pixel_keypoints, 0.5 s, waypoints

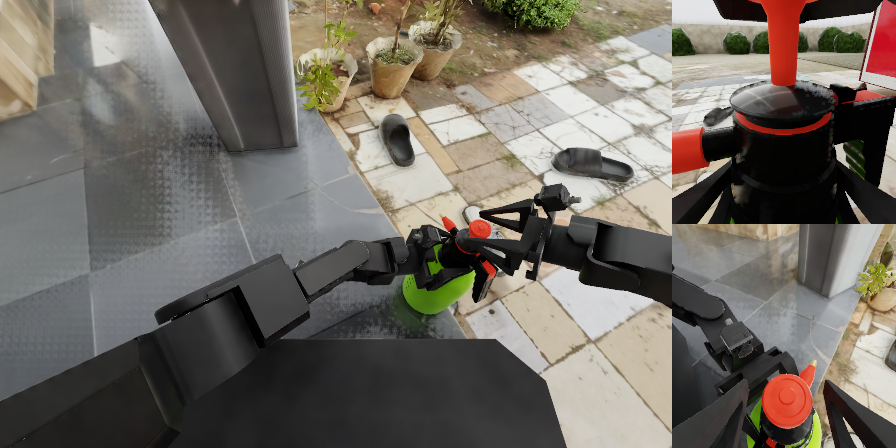R 236 8 487, -76 -21 61, 54 -73 43, 59. L 240 59 578, 99 -9 7, 11 86 -49, 66. Base. Camera 756, 0 -50 -86

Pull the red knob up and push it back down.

R728533512630534509647479512 L561556503626574510614521503 B500500500
